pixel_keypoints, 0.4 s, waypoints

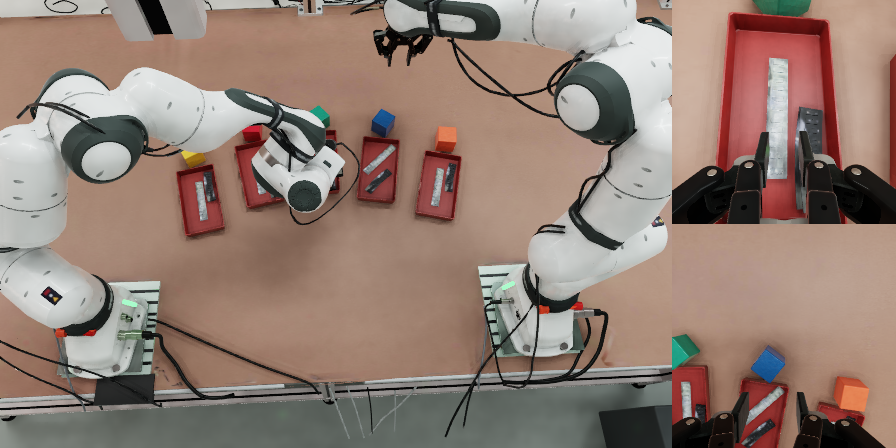R 156 -405 1226, 0 40 92, 100 -4 2, 44. L -44 -149 1347, 6 -26 96, 99 -9 -9, 26. Camera 1214, 0 -40 -92

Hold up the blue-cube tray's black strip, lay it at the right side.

R569201501548258501576256501 L458362440478371449449376448
